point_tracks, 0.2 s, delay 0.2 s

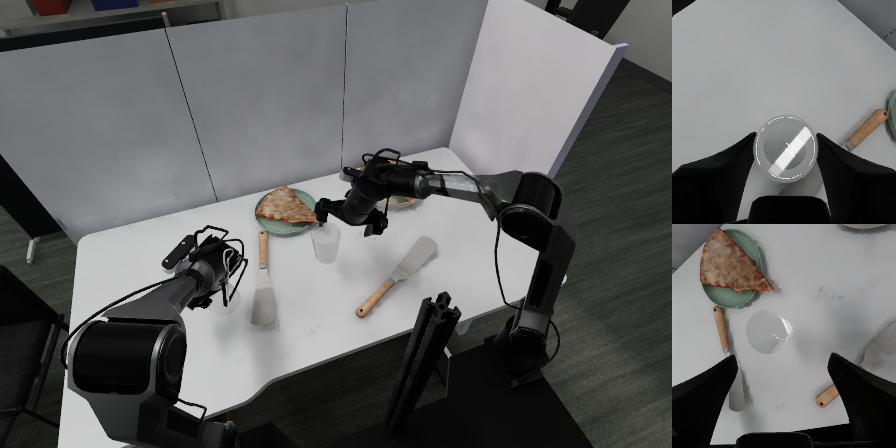R 20 4 883, -24 40 89, 96 23 16, 99. L -272 131 826, -34 34 87, 49 -73 48, 61. Camera 822, 0 -66 -75
0: (360.2, 202.7, 0.777)
1: (319.7, 219.7, 0.873)
2: (369.0, 231.7, 0.893)
10: (213.8, 271.6, 0.721)
11: (222.1, 270.0, 0.845)
12: (198.0, 300.1, 0.806)

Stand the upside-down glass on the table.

0: (344.0, 215.0, 0.795)
1: (309.9, 228.9, 0.899)
2: (359.3, 226.6, 0.920)
10: (210.0, 282.5, 0.742)
11: (210.9, 280.9, 0.861)
12: (185.7, 306.0, 0.819)
